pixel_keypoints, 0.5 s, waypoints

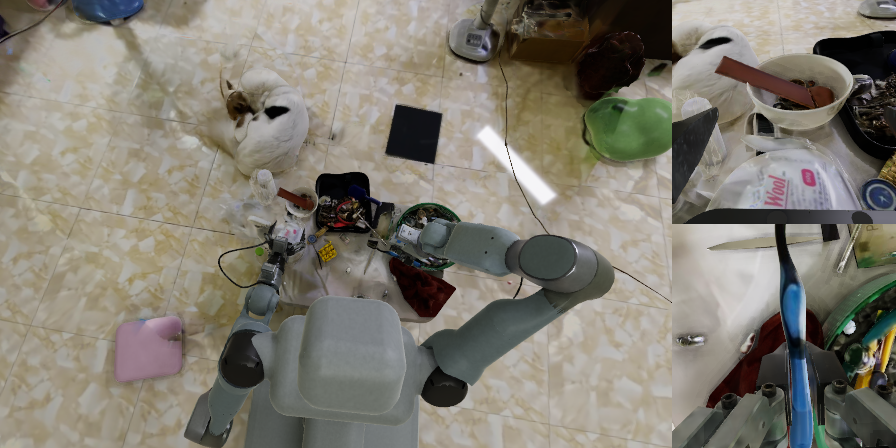R 221 113 1227, -17 26 95, 40 -86 30, 12. L -159 1 1267, 23 -80 56, 97 24 -5, 101. Camera 1311, 1 -32 -95

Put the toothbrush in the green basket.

R602523510587536512590530509 L446543496474509501441495500
